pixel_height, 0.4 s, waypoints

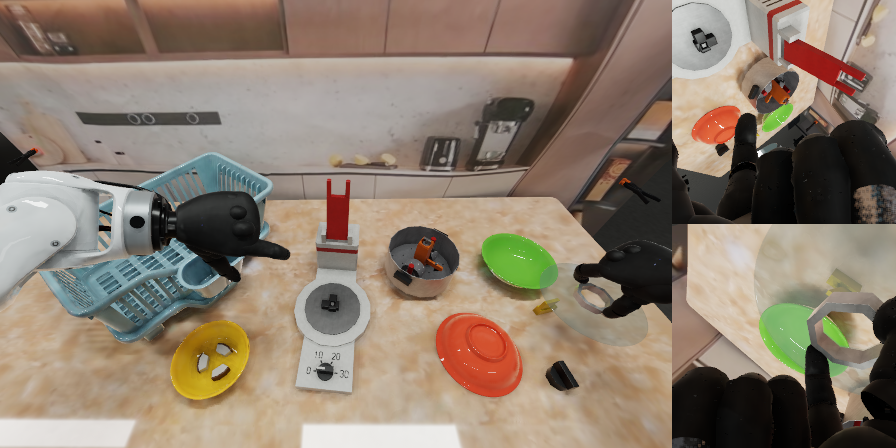R 490 466 271, -1 100 0, 6 0 -100, 52, tips -17 -121 191, -14 -178 190, -10 -141 106, 3 -138 95, 18 -131 88. L -133 358 283, 16 98 7, 89 -18 41, 63, tips -24 117 187, -19 194 186, -14 141 92, 4 140 85, 17 139 82. Camera 615, 0 71 70, 100 0 0

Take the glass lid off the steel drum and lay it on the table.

R623335066500501499483i500500500 L255255257500500500503t500500500i500500500
